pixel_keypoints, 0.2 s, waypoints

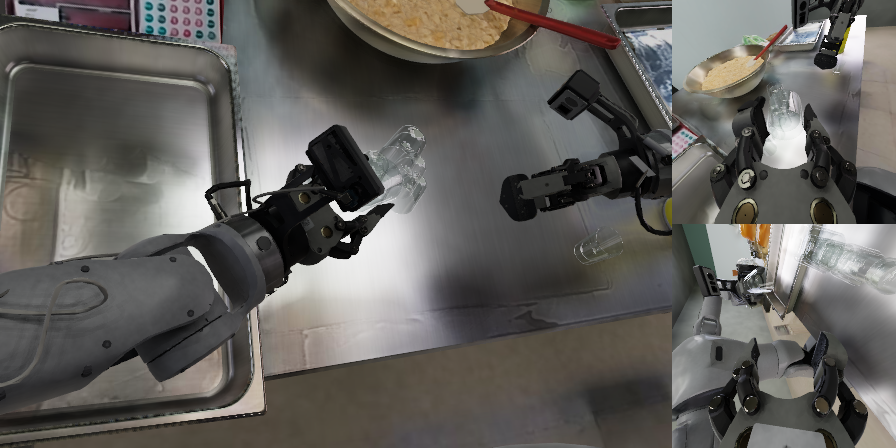R 212 -34 637, -98 20 5, 7 9 99, 78. L 34 -39 575, 69 -44 57, 56 83 -4, 47. Camera 704, 26 -39 -88

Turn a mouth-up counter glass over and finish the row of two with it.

R794428505701455519683464522 L454501488548470503516401504
